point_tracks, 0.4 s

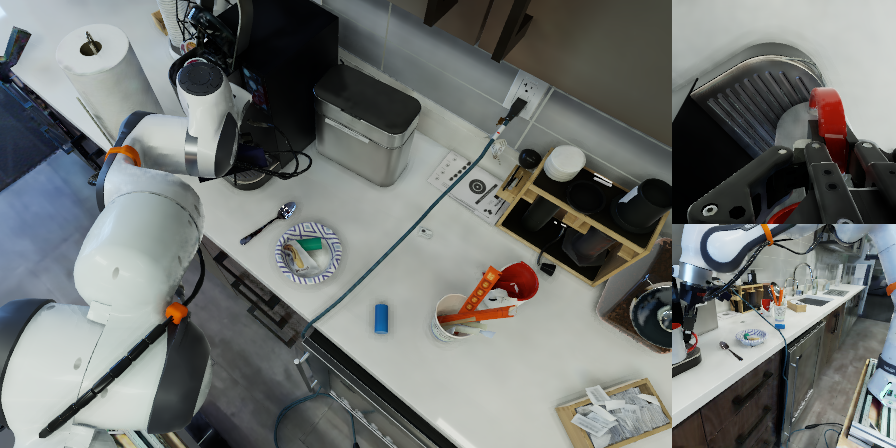R -253 -154 1002, -12 22 97, -95 25 -18, 15. Camera 944, 0 -45 -89
0: (220.1, 136.7, 0.886)
1: (234.8, 156.3, 1.005)
2: (219.6, 159.7, 0.999)

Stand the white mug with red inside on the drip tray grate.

0: (220.9, 134.0, 0.894)
1: (242.7, 150.7, 1.016)
2: (215.7, 157.7, 1.006)
